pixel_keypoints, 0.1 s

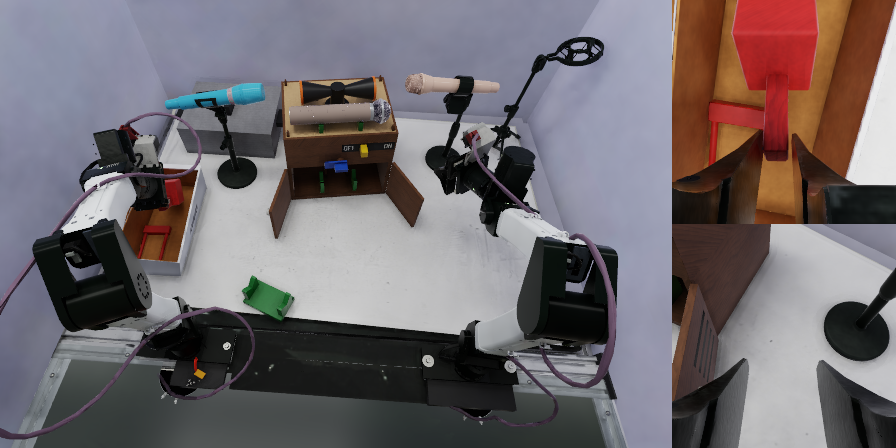R 268 -138 887, -43 -62 66, 89 -43 18, 46. L -423 -54 888, -12 -7 99, 99 -12 12, 16. Camera 849, 2 -53 -85

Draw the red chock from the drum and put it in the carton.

R644456500598424499622405501 L310473520334469516325470518
